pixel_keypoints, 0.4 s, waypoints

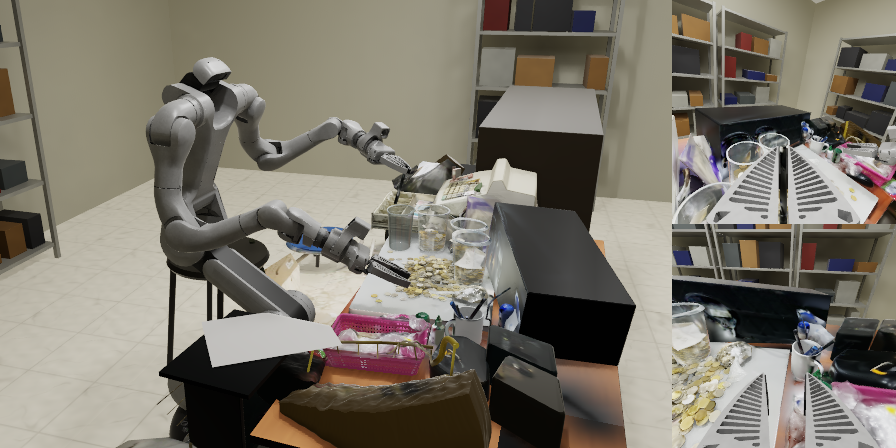R 187 149 1693, 90 44 3, -12 31 -94, 49. L 235 -180 2076, 56 48 -68, -79 7 -60, 8. Camera 840, 0 -94 -34

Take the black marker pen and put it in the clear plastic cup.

R547575470585607469581627465 L547394516567418521571417518
